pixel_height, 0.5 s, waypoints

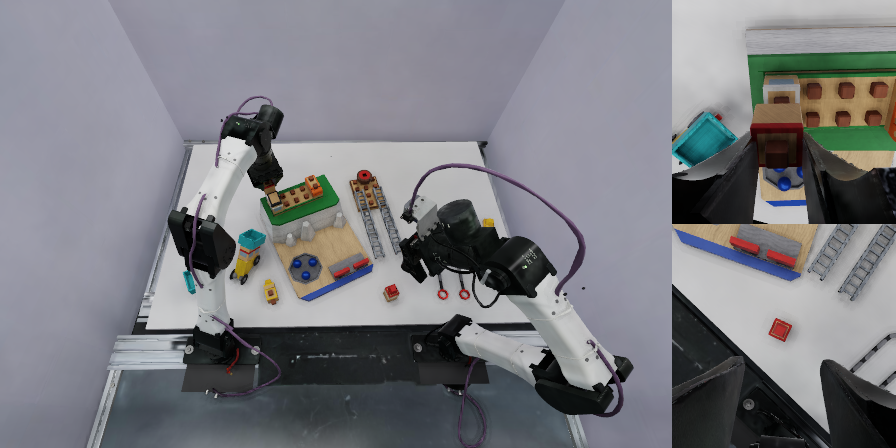R 180 669 318, -49 71 50, 71 0 70, 52. L -183 745 577, -15 92 36, 90 -2 45, 31. Camera 950, 1 86 51, 100 -1 0

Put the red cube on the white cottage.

R414256281500500500500 L269186193498500500487
